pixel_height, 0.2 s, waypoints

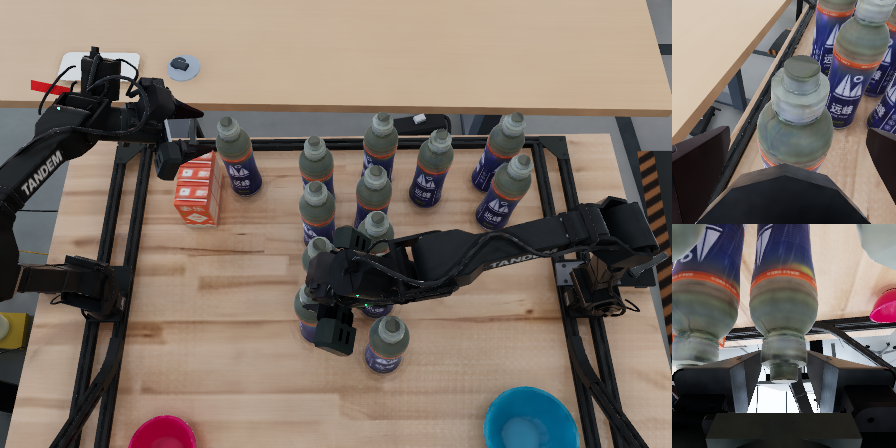R -48 801 253, -71 70 12, -18 -1 -98, 39. L -256 798 559, 81 52 26, 31 -1 -95, 76. Camera 1018, -1 91 42, 100 1 0

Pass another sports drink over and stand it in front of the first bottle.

R312293221500500500461 L200129228499500502501
